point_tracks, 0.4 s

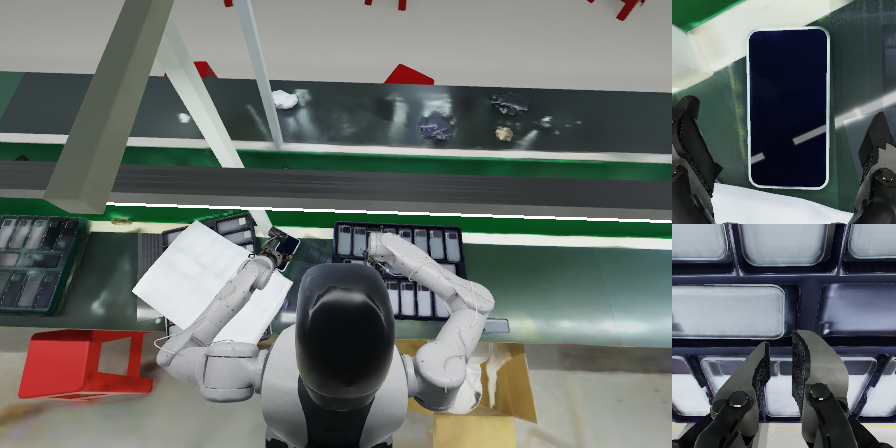R 160 161 1268, -1 37 93, 100 4 0, 14. L -224 105 1300, 22 -28 94, 90 44 -8, 100. Camera 1323, 1 -37 -93
0: (379.6, 255.5, 1.156)
1: (371.3, 263.6, 1.268)
2: (379.7, 264.0, 1.268)
10: (270.0, 260.6, 1.188)
11: (294.8, 255.7, 1.295)
12: (269.2, 243.0, 1.305)

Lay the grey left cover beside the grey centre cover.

0: (379.0, 256.1, 1.163)
1: (370.7, 264.1, 1.274)
2: (379.1, 264.5, 1.274)
10: (269.9, 260.6, 1.188)
11: (294.7, 255.8, 1.295)
12: (269.2, 243.0, 1.305)
